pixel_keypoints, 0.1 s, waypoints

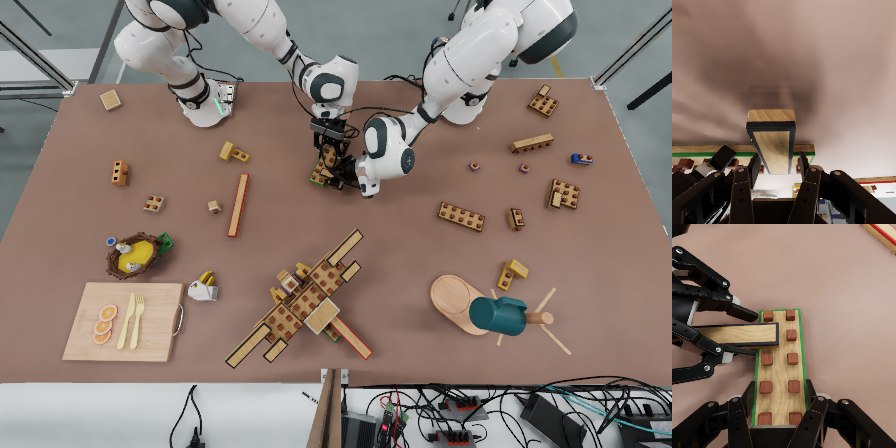R -31 -255 1076, -19 72 67, -91 -38 15, 64. L -21 -185 1035, -64 -2 77, -40 87 -31, 51. Camera 939, -2 -34 -94

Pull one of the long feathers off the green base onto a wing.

R498362500498407503488401497 L516420498493432505496422493
